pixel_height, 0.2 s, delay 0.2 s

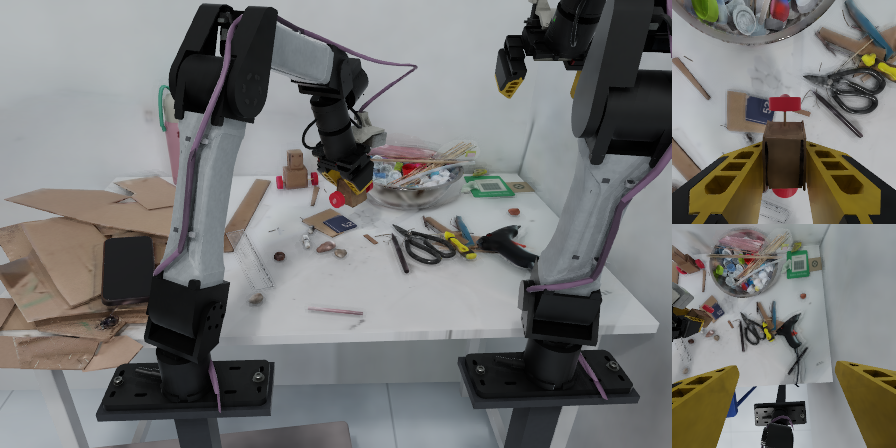R 310 189 762, -2 88 47, 100 1 2, 94. L 27 393 865, 22 94 25, 75 0 -66, 33. Camera 509, 0 48 88, 100 0 0

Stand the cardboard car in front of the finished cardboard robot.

R543090320 L307176085496423501499
